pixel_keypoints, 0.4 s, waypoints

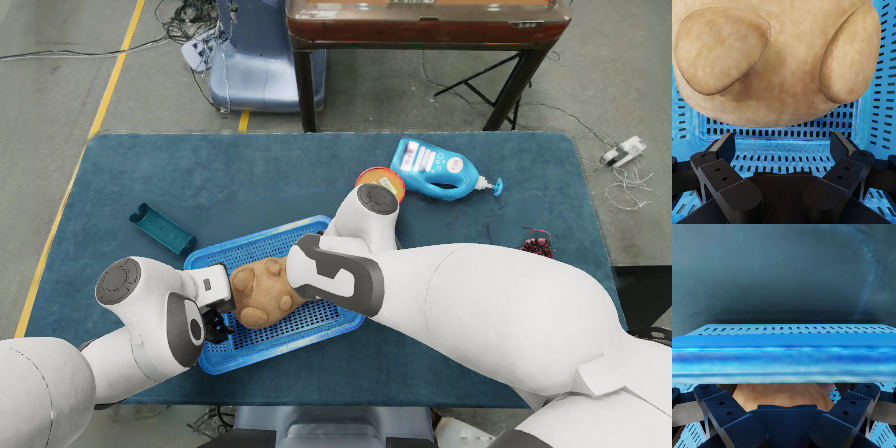R -33 117 829, -30 48 82, 32 86 -39, 85. L -248 192 796, 16 35 92, 34 86 -38, 85. Camera 859, -2 -39 -92

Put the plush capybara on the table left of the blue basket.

R499546521479546520493607522 L369610538399655535390590532
